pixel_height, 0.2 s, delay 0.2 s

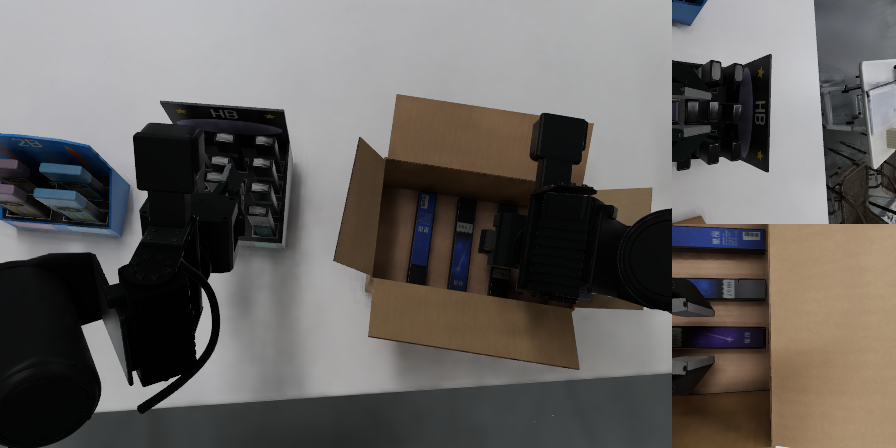R 206 756 156, 3 98 18, 99 0 -17, 35. L -122 645 202, 5 70 71, 100 0 -8, 23. Camera 803, 0 97 24, 100 0 0

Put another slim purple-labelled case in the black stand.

R507249034500500500499 L215185147500500500488
